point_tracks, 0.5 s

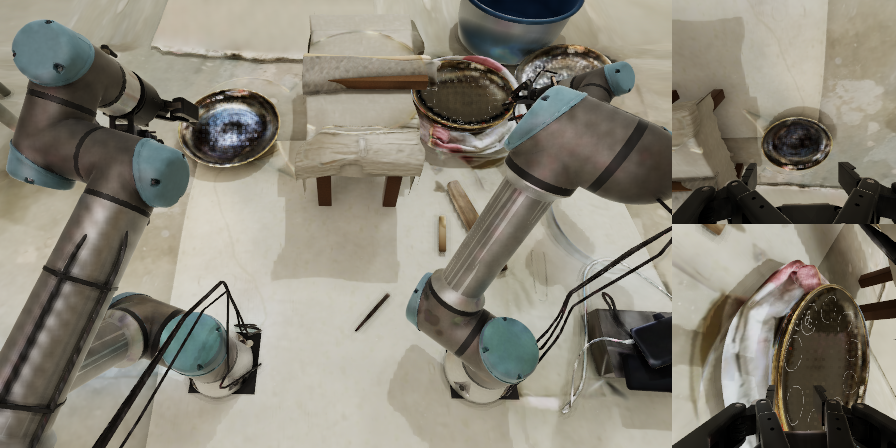R 518 -337 1169, -40 -3 91, -47 -85 -23, 44. L -323 -200 767, 4 0 100, -100 0 4, 88. Camera 986, -1 -50 -87
0: (546.1, 100.4, 1.059)
1: (514.0, 120.7, 1.176)
2: (506.1, 100.9, 1.161)
10: (137.1, 102.5, 0.647)
11: (143.5, 121.8, 0.769)
12: (197.7, 121.3, 0.765)

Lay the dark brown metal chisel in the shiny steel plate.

0: (550.1, 96.8, 1.044)
1: (518.8, 120.9, 1.164)
2: (508.1, 94.5, 1.144)
